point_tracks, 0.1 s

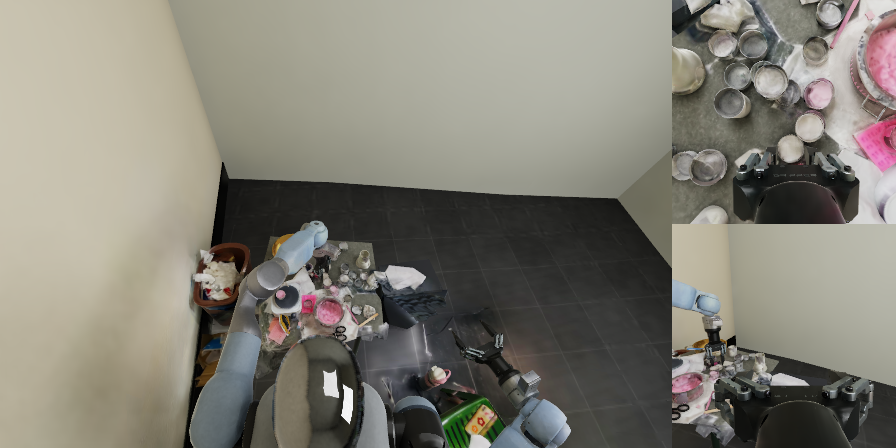R 420 328 973, -34 -56 75, 93 -28 21, 103. L -53 240 1389, 8 68 73, -52 65 -55, 38. Camera 1253, 3 -62 -78
0: (493.2, 358.7, 0.882)
1: (449.6, 332.3, 0.960)
2: (481.7, 318.7, 0.986)
10: (321.4, 260.6, 1.302)
11: (321.0, 280.8, 1.373)
12: (327.8, 271.4, 1.405)

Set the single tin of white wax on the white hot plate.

10: (320.9, 257.1, 1.287)
11: (321.0, 276.9, 1.360)
12: (326.9, 268.8, 1.388)
